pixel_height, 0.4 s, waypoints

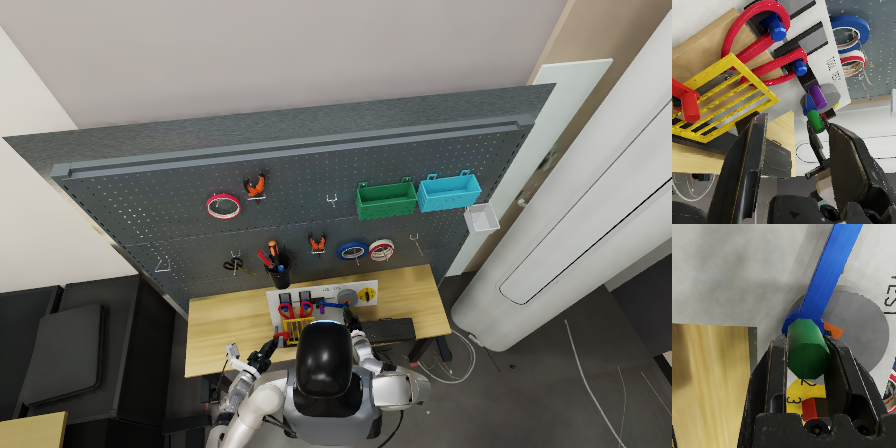R 38 1156 431, -26 38 89, -6 -92 38, 19. L -189 1113 324, 45 21 87, 50 -86 -5, 36. Camera 1328, 0 82 57, 100 0 0

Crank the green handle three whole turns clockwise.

R341307200499496502488 L274341215500500500501
